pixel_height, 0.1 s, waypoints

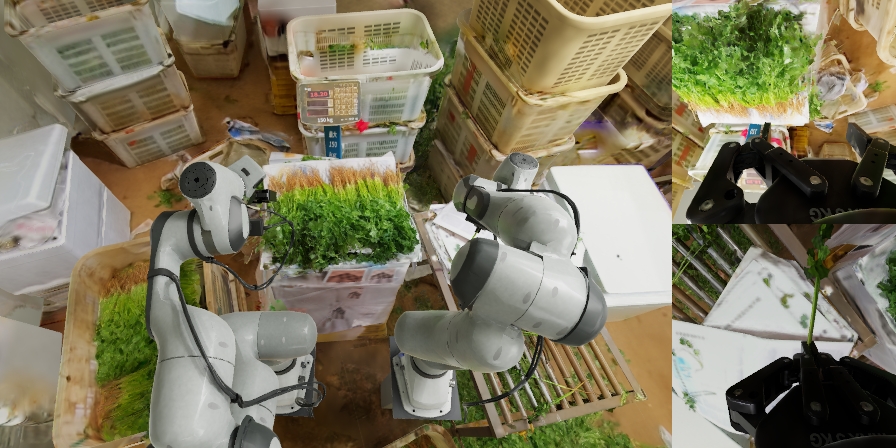R 451 1006 560, 1 100 0, -85 1 53, 3. L -239 791 537, 3 88 47, -100 3 1, 88. Camera 1231, -1 87 50, 100 2 0

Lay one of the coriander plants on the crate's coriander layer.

R448206244499470501498
